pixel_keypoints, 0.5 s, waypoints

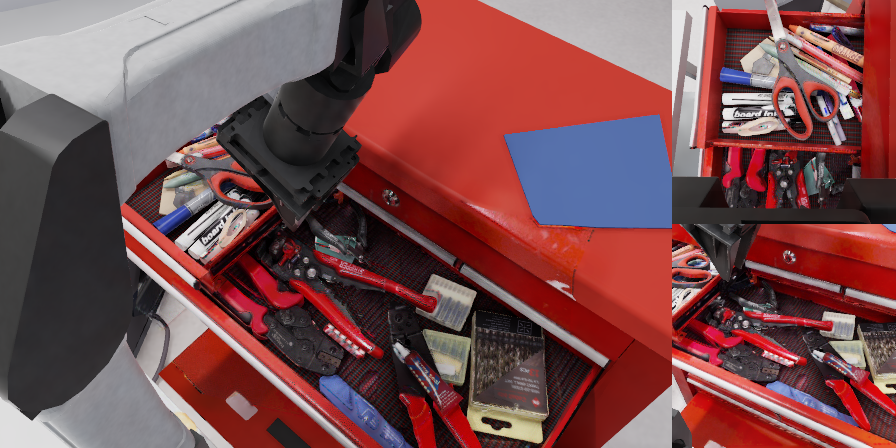R -30 -11 602, -32 35 88, 62 -62 48, 29. Camera 605, 0 -59 -81

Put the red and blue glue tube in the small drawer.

R653616389579703415619655410
